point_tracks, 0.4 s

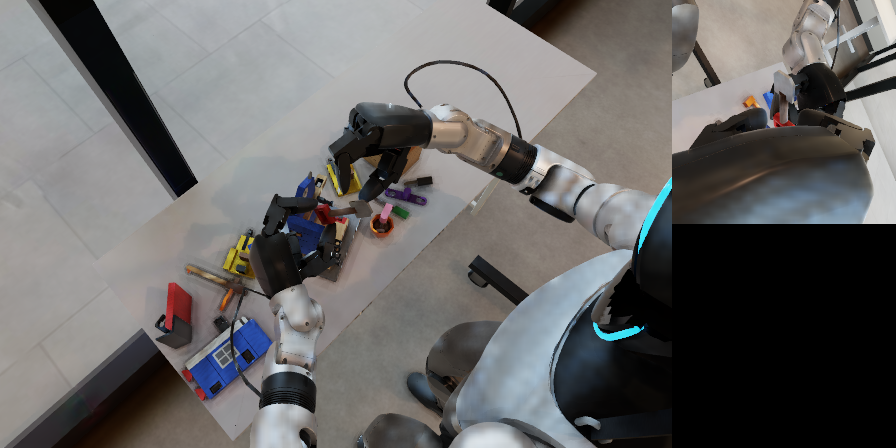R 23 -43 558, -42 89 19, -72 -20 -66, 28, tips -20 70 129, -21 103 123, -51 43 53. L -20 -9 590, 69 -62 37, -64 -76 -10, 28, tips 20 63 126, 16 94 125, 47 33 51. Camera 719, 0 -41 -91
0: (395.7, 101.6, 0.536)
1: (366.5, 194.7, 0.574)
2: (340.4, 185.2, 0.542)
3: (-0.020, 0.070, 0.129)
4: (-0.021, 0.103, 0.123)
5: (-0.051, 0.043, 0.053)
10: (253.7, 276.8, 0.545)
11: (309.4, 203.5, 0.588)
12: (332.5, 230.8, 0.592)
13: (0.020, 0.063, 0.126)
14: (0.016, 0.094, 0.125)
15: (0.047, 0.033, 0.051)

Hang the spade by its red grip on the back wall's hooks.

0: (388.6, 122.5, 0.535)
1: (361.4, 214.4, 0.574)
2: (336.0, 207.4, 0.544)
4: (-0.021, 0.102, 0.123)
10: (253.9, 276.9, 0.545)
11: (315.4, 210.5, 0.589)
12: (326.7, 223.8, 0.591)
